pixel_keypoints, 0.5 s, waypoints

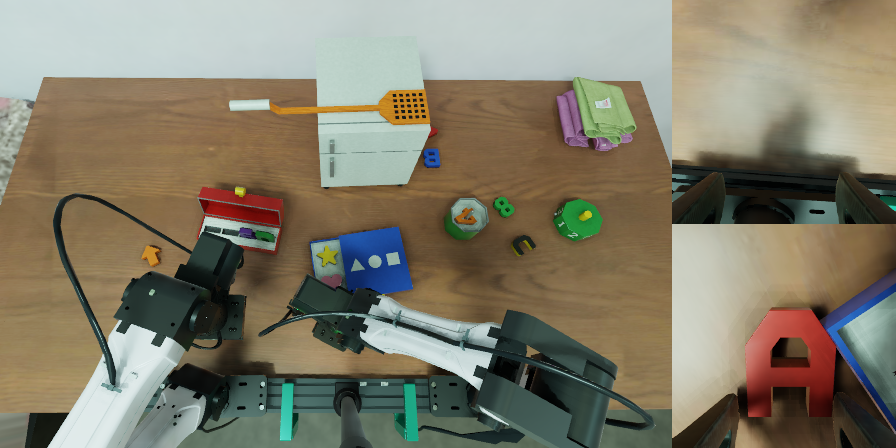R -8 194 755, -20 24 95, 44 -84 31, 44. L -201 165 637, -10 30 95, 100 4 9, 54. Camera 794, 1 -34 -94

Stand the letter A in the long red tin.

R509641502491657505502624499 L366622499404636493372634503
